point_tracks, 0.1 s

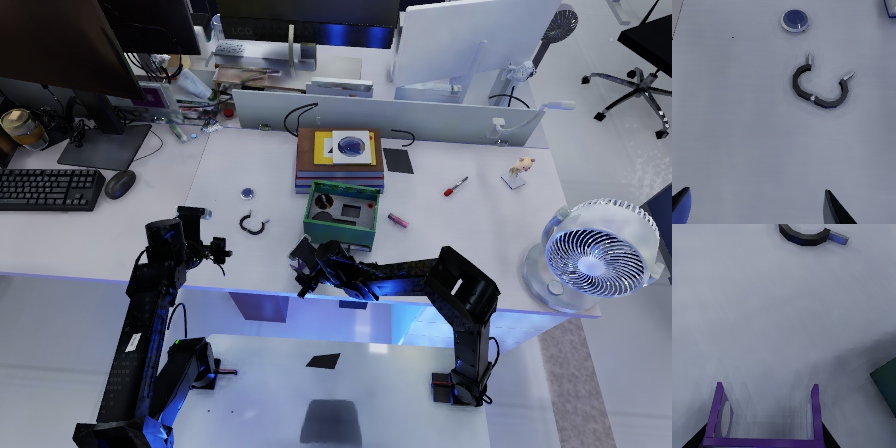R -87 106 981, -63 -10 77, 56 -74 36, 46. L -309 44 871, 2 -22 97, 100 7 -1, 63. Camera 932, 2 -52 -85
0: (331.2, 273.0, 0.888)
1: (295.8, 273.9, 0.968)
2: (310.6, 254.4, 0.993)
10: (183.5, 258.5, 0.754)
11: (222.6, 243.8, 0.871)
12: (187.8, 241.2, 0.872)

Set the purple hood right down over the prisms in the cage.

0: (338.9, 267.8, 0.868)
1: (309.1, 269.3, 0.963)
2: (321.3, 252.3, 0.979)
10: (183.5, 258.5, 0.754)
11: (222.7, 243.9, 0.871)
12: (187.7, 241.2, 0.872)
